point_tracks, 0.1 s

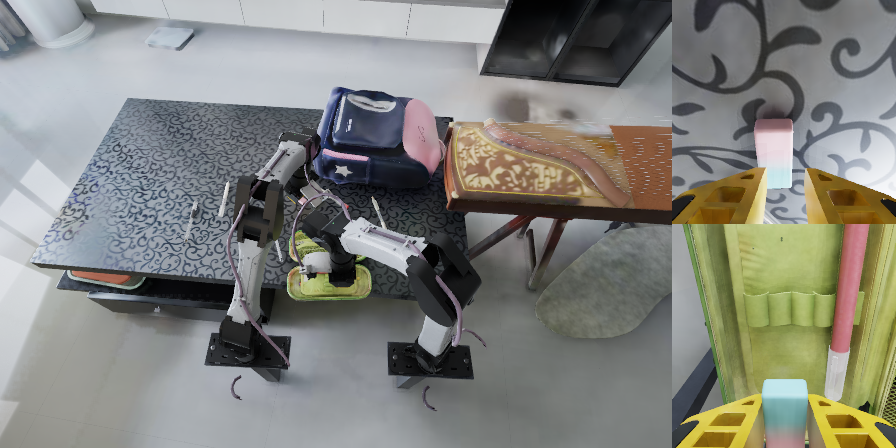R 17 140 932, 3 53 85, -2 -85 53, 19. L -115 -90 1107, -11 46 88, -67 62 -41, 17. Camera 936, -1 -52 -86
0: (341.5, 256.3, 0.830)
1: (342.4, 283.5, 0.921)
2: (342.0, 269.8, 0.942)
10: (300.4, 173.3, 1.001)
11: (295.4, 199.2, 1.099)
12: (303.8, 192.2, 1.114)

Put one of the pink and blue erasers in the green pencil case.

0: (341.2, 256.6, 0.829)
1: (341.8, 280.3, 0.926)
2: (341.6, 273.3, 0.937)
10: (300.4, 173.4, 1.001)
11: (295.3, 199.3, 1.099)
12: (303.9, 192.1, 1.115)
